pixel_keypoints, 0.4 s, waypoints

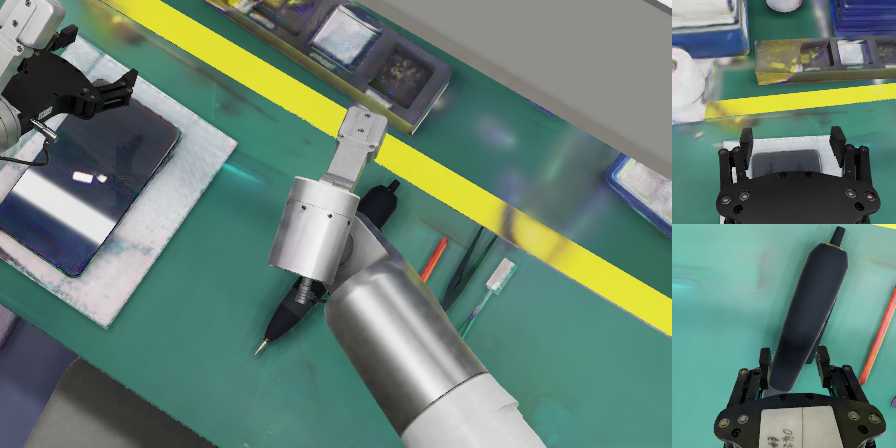R -4 23 1158, 6 5 100, 95 31 -7, 40. L -237 -162 1064, 48 -49 72, 80 58 -14, 70. Camera 1207, 0 -22 -98

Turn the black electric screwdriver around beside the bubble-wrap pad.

R489528502471505504532571498
